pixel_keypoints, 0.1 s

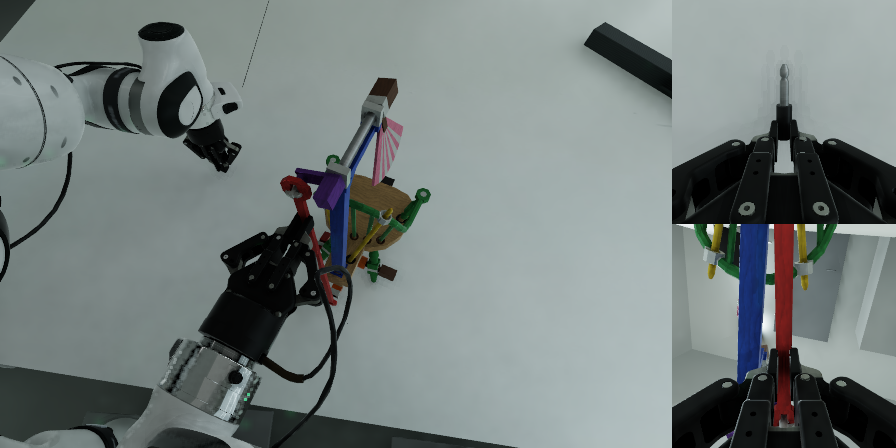R -42 2 448, 42 -79 46, -91 -32 28, 11. L -273 -138 870, 1 48 88, 96 24 -14, 14. Camera 756, 1 -45 -89

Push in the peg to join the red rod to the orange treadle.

R415632500473506504459498497 L364390462388441466381439466
